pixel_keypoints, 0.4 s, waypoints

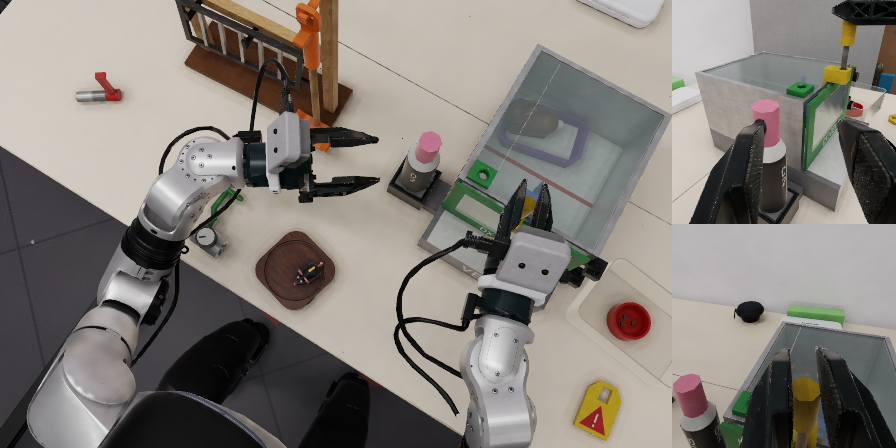R 197 -32 625, 29 -93 24, 96 27 -10, 15. L 35 -70 690, 100 -4 1, 4 97 -23, 42. Camera 849, 0 -24 -97

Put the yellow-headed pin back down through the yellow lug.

R665625518681453515700461518 L424412500533448499530363501
